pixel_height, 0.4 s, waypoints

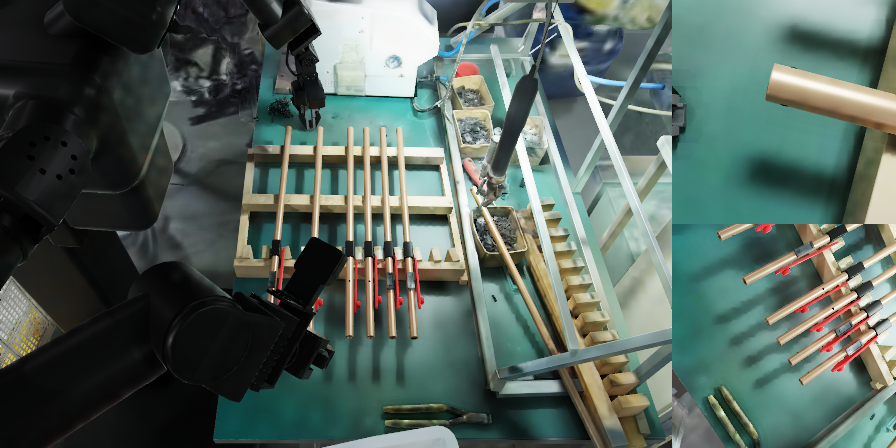R -35 706 313, 23 91 35, 84 0 -54, 29. L -73 1022 1112, 3 99 -11, -97 0 -23, 13. Camera 1039, 0 80 60, 100 0 0

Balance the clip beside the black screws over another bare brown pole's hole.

R312347334500500500501 L310105092500504500495
